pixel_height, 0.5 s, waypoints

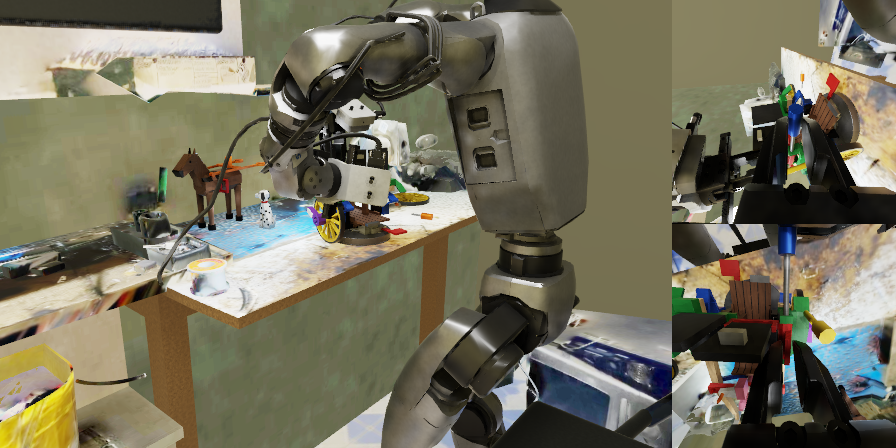R -2 176 901, 8 99 -8, -81 1 -58, 9. L 47 189 826, 57 27 78, -16 96 -21, 11. Camera 302, 0 29 96, 100 0 0

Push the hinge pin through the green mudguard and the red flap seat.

R334169126500501501499 L363186113499500499489
